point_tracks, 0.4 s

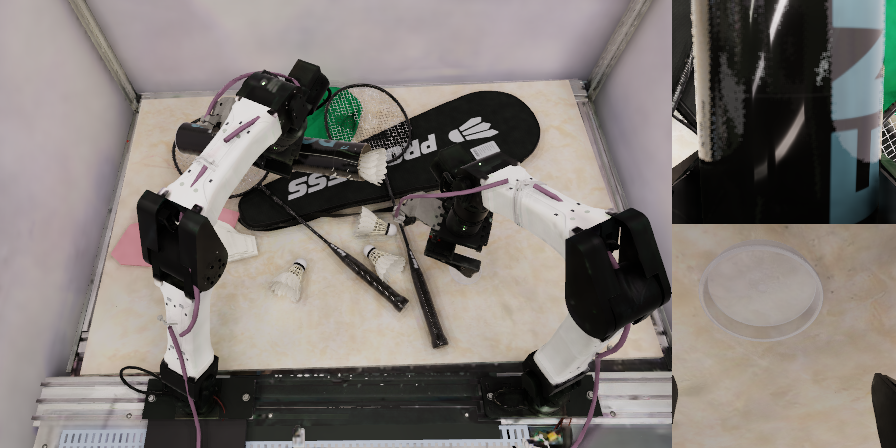R 260 53 960, 0 47 88, 33 -83 44, 83. L -105 -137 944, -35 6 94, 24 -96 15, 63. Camera 953, -4 -48 -88
0: (486.7, 222.2, 0.854)
1: (464.0, 274.5, 0.937)
2: (475.4, 229.0, 0.983)
10: (298.5, 138.9, 0.832)
11: (286.7, 132.5, 0.950)
12: (275.6, 173.0, 0.938)

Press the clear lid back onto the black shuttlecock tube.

0: (481.5, 227.3, 0.863)
1: (462.8, 279.7, 0.945)
2: (474.3, 234.9, 0.990)
10: (298.5, 138.9, 0.832)
11: (284.0, 142.3, 0.947)
12: (278.3, 163.1, 0.941)
